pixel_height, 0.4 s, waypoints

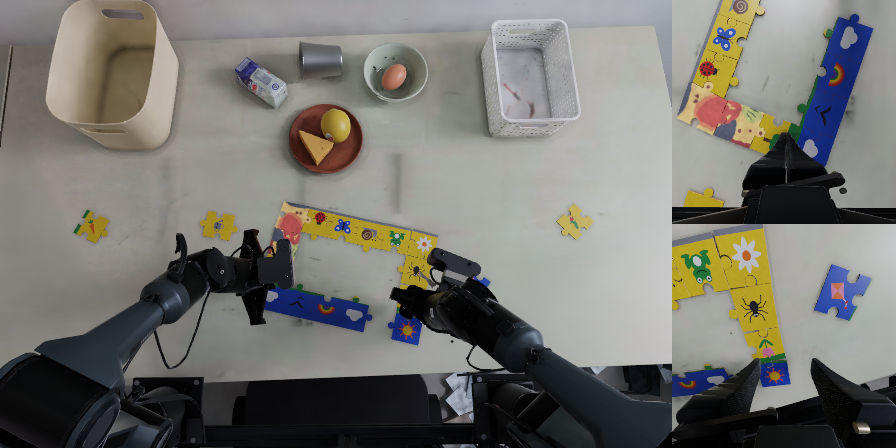R 170 794 8, -2 100 -1, 93 1 -38, 64. L -113 820 72, 35 94 5, 11 1 -99, 0. Camera 834, 0 98 21, 100 0 0

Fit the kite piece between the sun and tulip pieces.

R475285037501528497501 L273280011498501502500
